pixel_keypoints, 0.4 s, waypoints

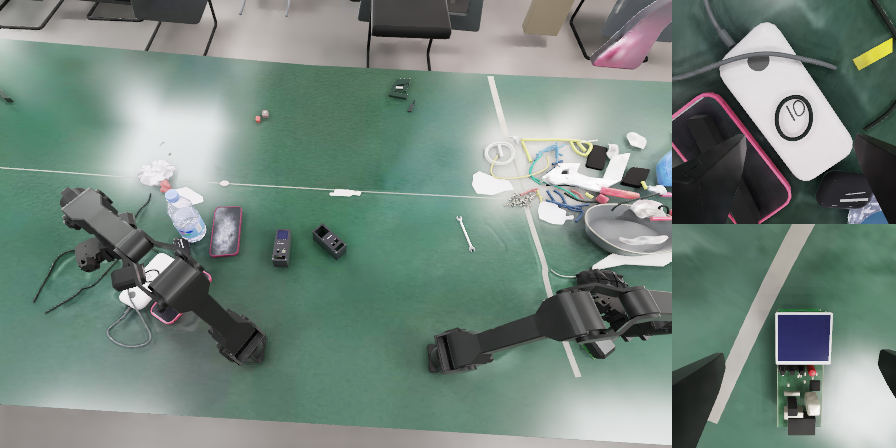R 609 246 852, -10 36 93, 86 -44 26, 86. L -485 96 870, -14 53 83, -39 -80 45, 63. Camera 921, 1 -49 -87

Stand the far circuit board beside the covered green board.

R795648521736672519767640517 L283522500298540498303579502
